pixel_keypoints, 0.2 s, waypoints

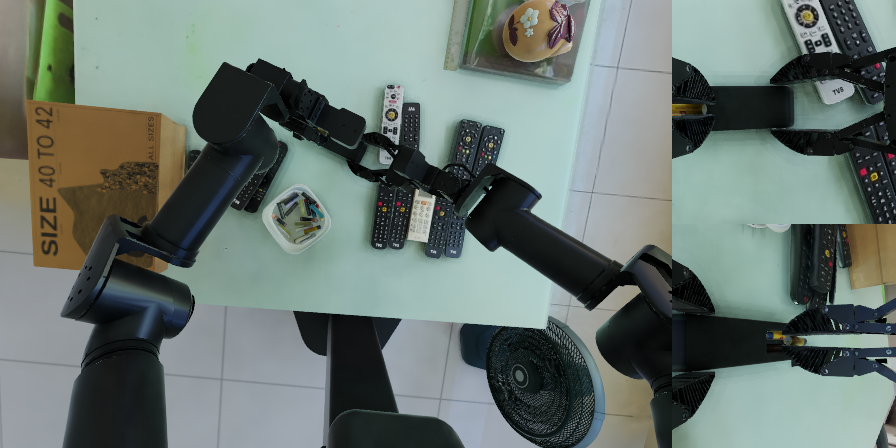R 51 -170 750, -74 -43 52, 43 -89 -11, 51. L -27 -200 700, 23 0 97, -46 88 11, 10. Camera 788, 0 13 -99

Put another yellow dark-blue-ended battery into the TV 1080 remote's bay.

R564418499519401497524384503 L470333527486366521490353523
